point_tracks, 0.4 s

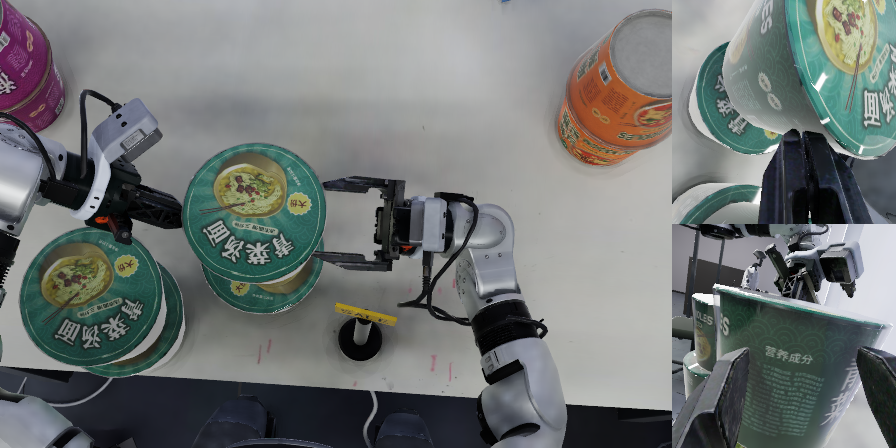R -12 -3 808, -96 -7 -27, 7 -100 1, 59. L -149 -7 806, 78 27 57, 42 45 -79, 0. Camera 993, 0 -27 -96
0: (437.1, 229.5, 0.841)
1: (320.8, 261.3, 0.807)
2: (326.5, 181.0, 0.808)
10: (65.3, 179.0, 0.738)
11: (186.3, 221.1, 0.798)
12: (180.7, 212.0, 0.814)

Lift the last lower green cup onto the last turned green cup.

0: (423.4, 236.2, 0.844)
1: (309.4, 273.4, 0.807)
2: (311.6, 193.7, 0.807)
10: (73.8, 181.6, 0.734)
11: (193.6, 230.8, 0.790)
12: (188.8, 221.4, 0.807)
